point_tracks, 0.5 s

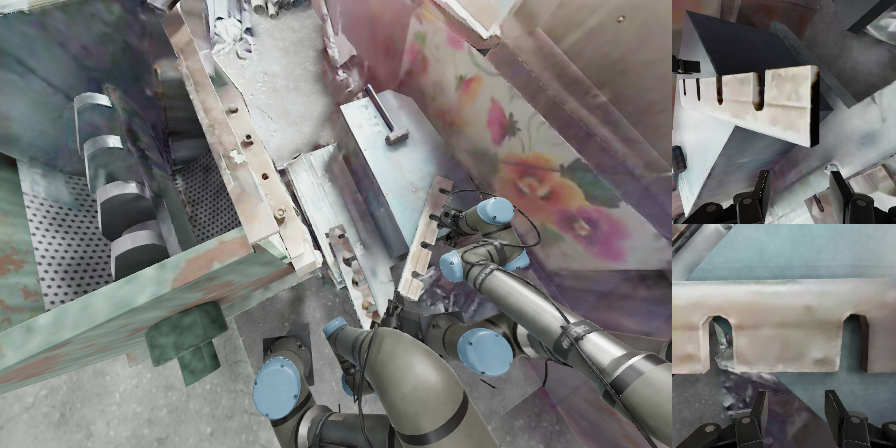R 430 35 913, 0 21 98, 36 -91 20, 50. L 211 268 847, 26 -49 83, -26 79 55, 51. Camera 895, 6 -27 -96
0: (461.5, 226.7, 0.796)
1: (442.9, 241.2, 0.906)
2: (447.8, 224.8, 0.920)
10: (391.9, 325.7, 0.748)
11: (390.1, 303.4, 0.867)
12: (397.9, 291.3, 0.828)

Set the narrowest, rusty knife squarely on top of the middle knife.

0: (458.7, 227.6, 0.817)
1: (440.5, 241.7, 0.927)
2: (445.2, 225.8, 0.942)
10: (391.8, 325.7, 0.748)
11: (390.0, 303.5, 0.868)
12: (397.8, 291.3, 0.828)
